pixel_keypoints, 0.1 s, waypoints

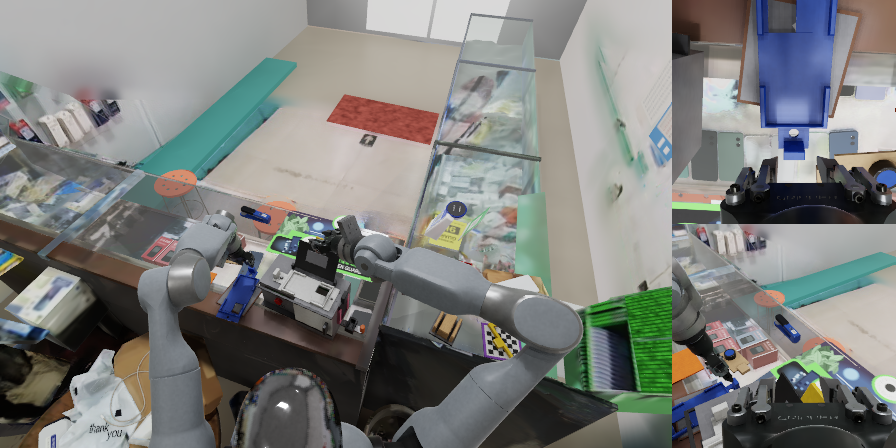R -58 37 1063, -49 -12 86, 81 -43 40, 45. L -328 153 1318, 7 46 89, -96 -20 18, 41. Camera 1154, 1 -67 -74

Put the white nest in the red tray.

R482539545456547535468530536 L402543500403559501421565499
